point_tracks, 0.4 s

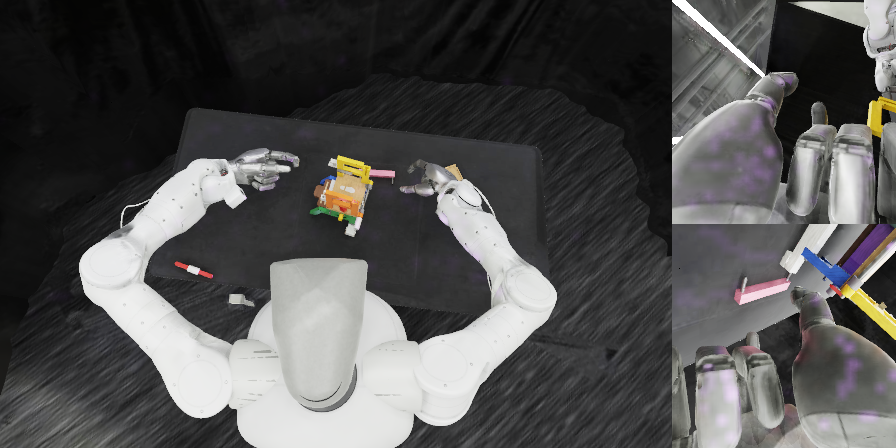R 225 -131 1295, -61 11 78, -39 82 -42, 58, tips -53 -63 201, -50 -132 202, -24 -78 98, -3 -82 92, 18 -87 80. L -114 -142 1045, 92 22 -33, 39 -36 85, 30, tips -45 73 197, -45 112 197, -25 75 101, -5 78 96, 15 80 86. Camera 1288, -1 -30 -96
0: (439.9, 173.9, 1.201)
1: (412.5, 172.2, 1.311)
2: (404.5, 191.6, 1.279)
3: (-0.053, -0.063, 0.201)
4: (-0.050, -0.132, 0.202)
5: (-0.024, -0.078, 0.098)
6: (-0.003, -0.082, 0.092)
7: (0.018, -0.087, 0.080)
10: (249.7, 159.1, 1.084)
11: (295.3, 164.9, 1.066)
12: (285.6, 169.8, 1.023)
13: (-0.045, 0.073, 0.197)
14: (-0.045, 0.112, 0.197)
15: (-0.025, 0.075, 0.101)
16: (-0.005, 0.078, 0.096)
17: (0.015, 0.080, 0.086)

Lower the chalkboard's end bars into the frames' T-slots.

0: (445.0, 173.5, 1.201)
1: (420.4, 171.3, 1.317)
2: (409.9, 191.4, 1.283)
3: (-0.053, -0.062, 0.201)
10: (249.8, 159.0, 1.084)
11: (295.5, 164.8, 1.067)
12: (285.4, 169.9, 1.023)
13: (-0.045, 0.074, 0.197)
14: (-0.045, 0.111, 0.197)
17: (0.015, 0.081, 0.086)
